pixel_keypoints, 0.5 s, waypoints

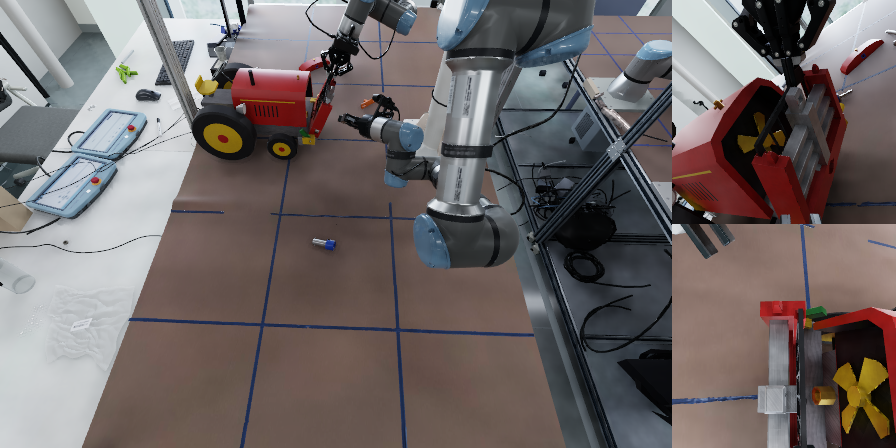R -26 -535 1276, -40 68 61, -92 -29 -28, 4. L 26 -364 1198, -64 -37 67, 69 12 72, 16. Camera 1009, 0 -56 -83

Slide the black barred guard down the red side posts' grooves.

R505241506494290505490288507 L531354500512348503503341497
